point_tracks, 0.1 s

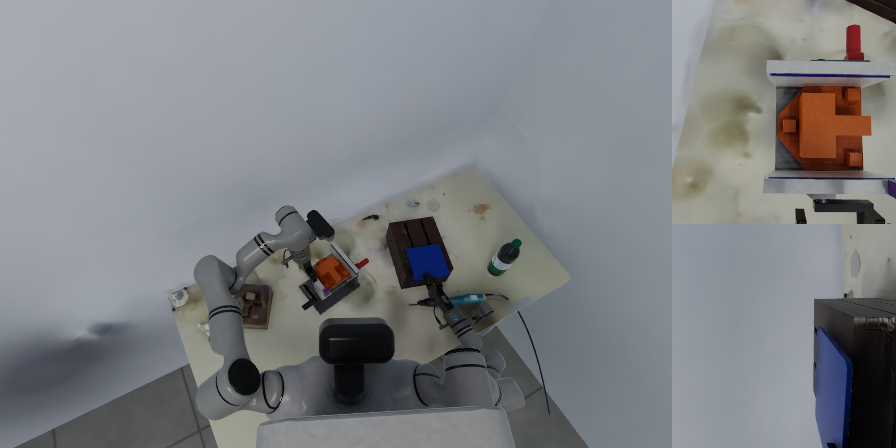R 304 178 1286, -45 -76 47, -3 54 84, 4. L -90 149 1183, 5 47 88, 62 68 -40, 54. Camera 1287, 2 -54 -84
0: (447.1, 307.5, 1.230)
1: (427.0, 275.3, 1.276)
2: (425.4, 278.3, 1.297)
10: (302.0, 256.6, 1.078)
11: (314.0, 280.9, 1.168)
12: (300.1, 263.6, 1.198)

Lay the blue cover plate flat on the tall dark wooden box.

0: (446.9, 307.9, 1.232)
1: (426.7, 276.0, 1.281)
2: (425.4, 278.5, 1.298)
10: (302.1, 256.6, 1.078)
11: (314.1, 280.9, 1.168)
12: (300.0, 263.5, 1.198)
